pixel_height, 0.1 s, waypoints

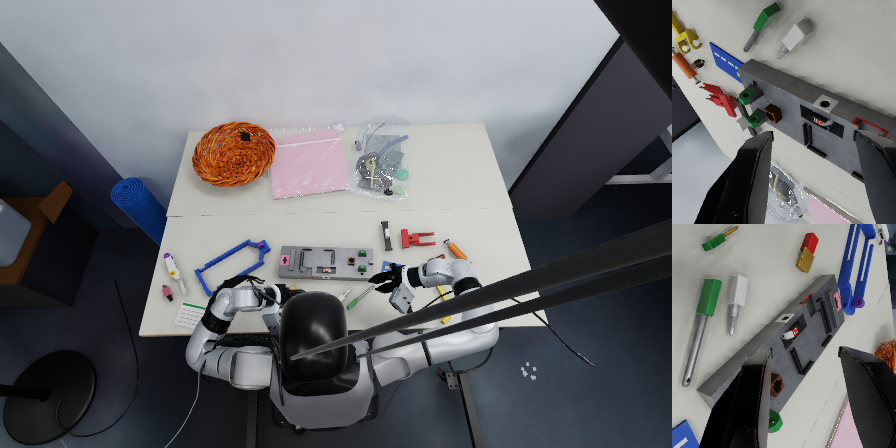R 90 883 313, -80 59 4, -55 -77 33, 32. L -113 920 296, 63 73 27, -77 63 10, 38. Camera 1046, -1 87 49, 100 2 0

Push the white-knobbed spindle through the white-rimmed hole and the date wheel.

R375284164500501502499 L309299106523529527501
